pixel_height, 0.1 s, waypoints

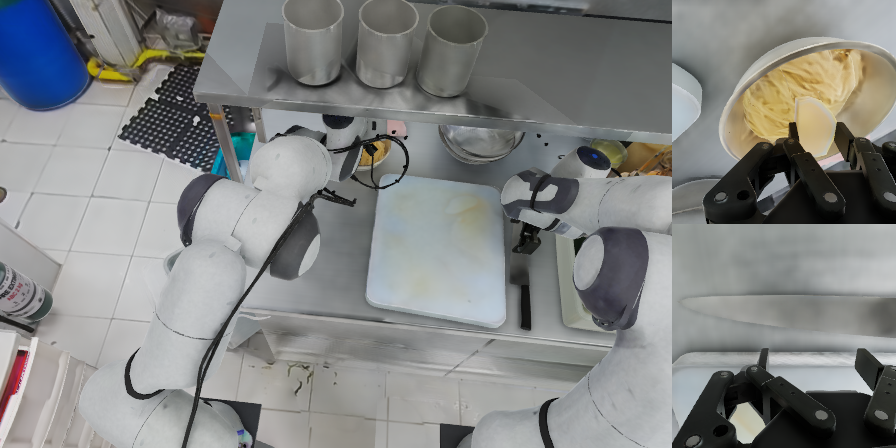R 490 1031 527, -7 100 1, -14 0 -99, 83. L 94 998 812, 22 85 48, -68 -23 70, 41. Camera 1083, 2 88 48, 100 -2 0

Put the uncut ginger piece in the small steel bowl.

R515236053499499500501 L361140087499501500460
